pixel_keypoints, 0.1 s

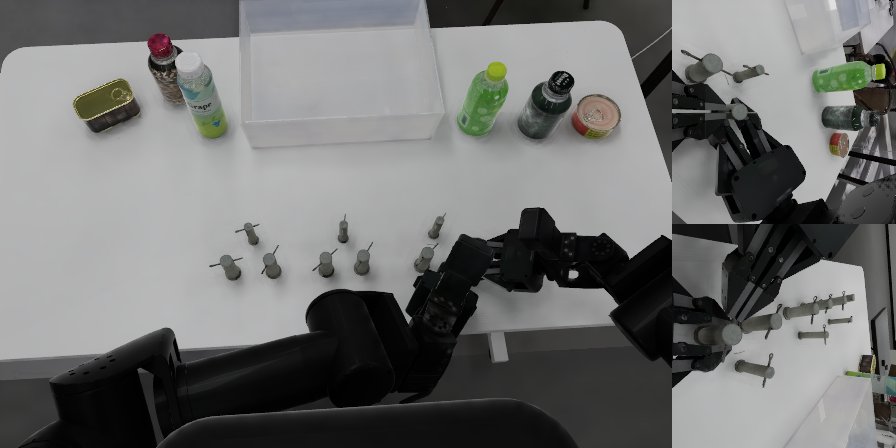R 199 56 859, -79 1 61, 26 -90 36, 20. L 180 71 820, 38 -38 84, 87 45 -19, 3. Camera 846, 0 -38 -93

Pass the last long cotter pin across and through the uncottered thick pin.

R701558502621579498628530506 L601631500629578498607561502
